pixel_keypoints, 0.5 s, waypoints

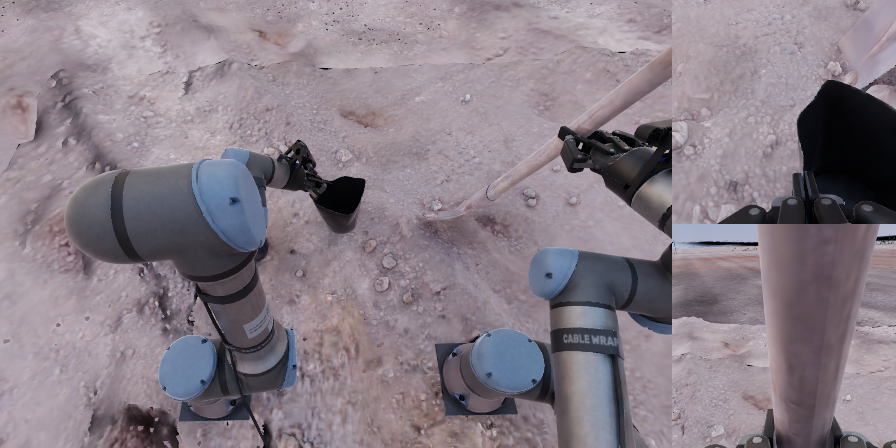R 408 -157 642, -21 -65 73, 97 -19 12, 34. L -26 -113 1075, 68 8 73, 42 78 -47, 5. Camera 1046, -2 -52 -86

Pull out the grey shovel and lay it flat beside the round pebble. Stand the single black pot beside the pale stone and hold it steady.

R818416428751356439762353433 L470417510502433511499427507
